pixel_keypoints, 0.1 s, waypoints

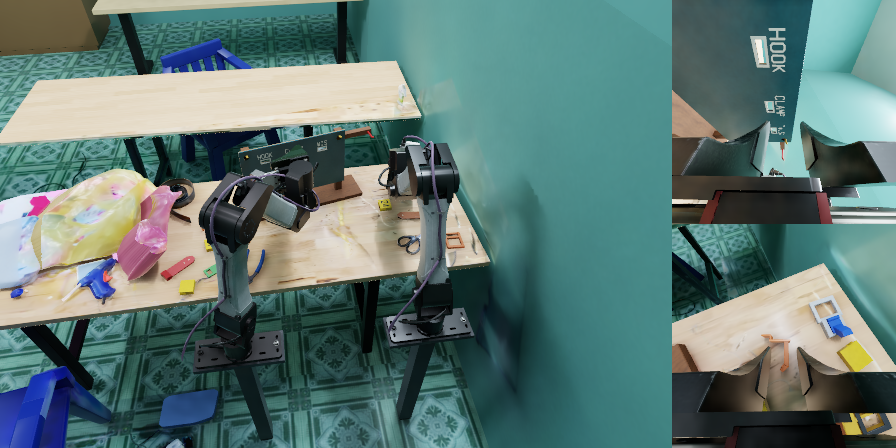R 218 -134 1439, 23 -31 92, 96 20 -18, 41. L -109 -187 1226, -35 -67 65, -1 -70 -72, 48. Camera 974, 0 -70 -72

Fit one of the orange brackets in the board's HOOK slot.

R563453501559438500575442501 L473439500460387502462412498
